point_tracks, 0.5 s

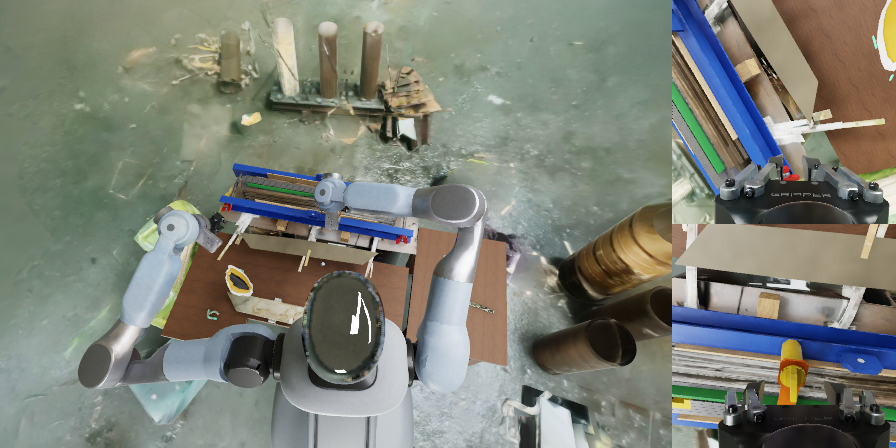R 1 -52 1270, 4 9 100, -100 -5 5, 63. L -378 3 1194, 8 -3 100, -64 76 8, 21. Camera 1794, -2 -47 -88
0: (334.8, 204.9, 1.151)
1: (347.8, 210.2, 1.268)
2: (325.0, 209.1, 1.272)
10: (208.9, 226.2, 1.074)
11: (220.7, 229.4, 1.195)
12: (228.2, 220.2, 1.192)

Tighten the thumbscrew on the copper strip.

0: (340.7, 204.0, 1.151)
1: (347.6, 206.1, 1.275)
2: (325.5, 212.8, 1.264)
10: (208.9, 226.2, 1.074)
11: (220.8, 229.3, 1.195)
12: (228.1, 220.3, 1.192)
